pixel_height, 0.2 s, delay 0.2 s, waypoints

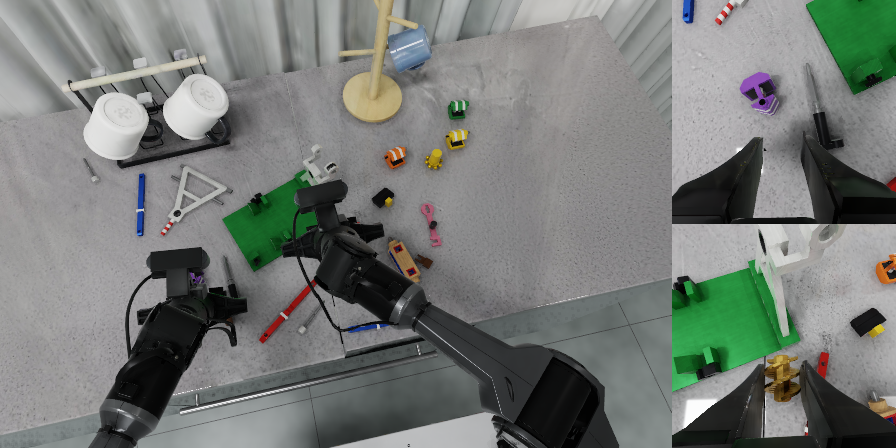R -15 679 287, -11 81 57, 97 -3 23, 27. L -223 689 166, -16 90 41, 98 11 14, 29. Camera 759, -1 92 40, 100 1 0

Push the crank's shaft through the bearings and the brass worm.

R330190160494492522473 L226293055497477486499
